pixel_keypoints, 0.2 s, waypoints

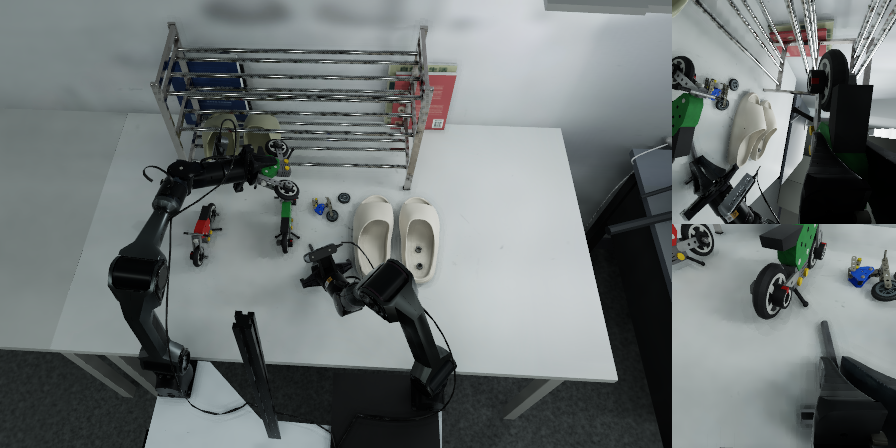R -48 102 1497, -33 -37 87, 91 -37 19, 13. L -158 -142 1322, 84 -19 51, 30 -61 -73, 23. Camera 1351, -1 -51 -86

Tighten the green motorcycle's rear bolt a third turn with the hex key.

R497586500475560499490551501 L388422500436408506434416494
